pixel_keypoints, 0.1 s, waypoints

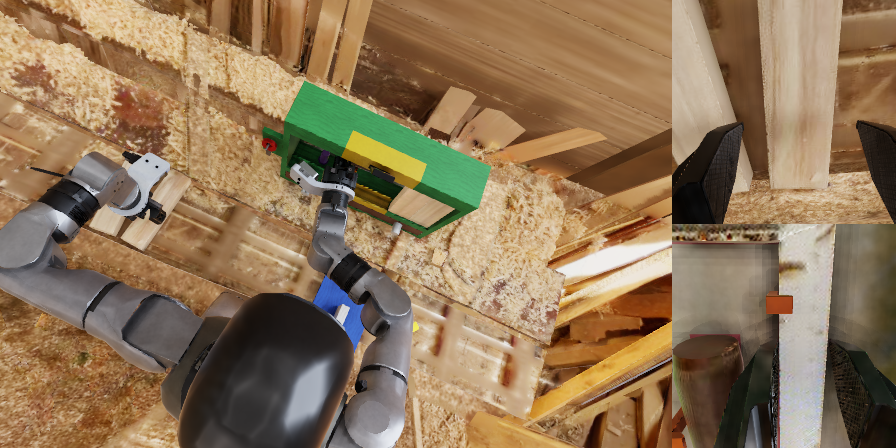R 19 -153 744, 19 -95 24, 16 -22 -96, 26. L -368 -29 777, -14 19 97, 87 49 3, 62. Camera 857, 16 -23 -96

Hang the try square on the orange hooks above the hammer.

R498466499506379482509372516 L293463519334504516295471516
